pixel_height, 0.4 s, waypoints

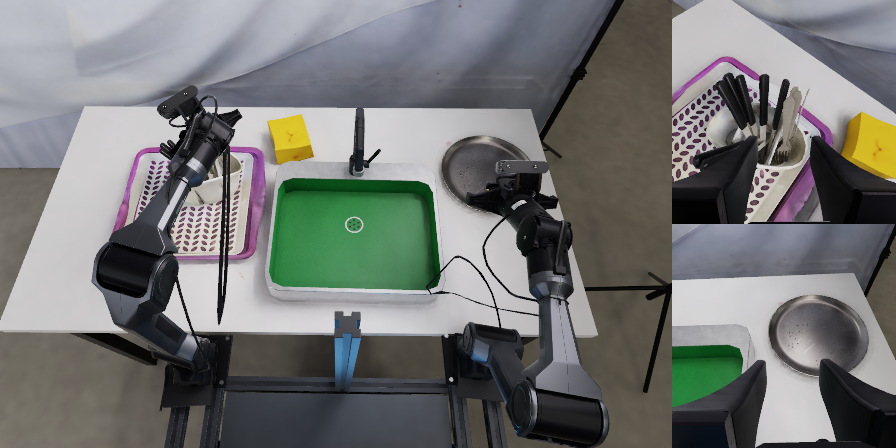R 333 710 462, 5 61 79, 100 -1 -6, 39. L -290 702 594, -35 72 59, 80 -10 59, 40. Camera 974, 0 88 47, 100 0 0

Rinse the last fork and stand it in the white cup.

R500188263500500500501 L196148276493522496501
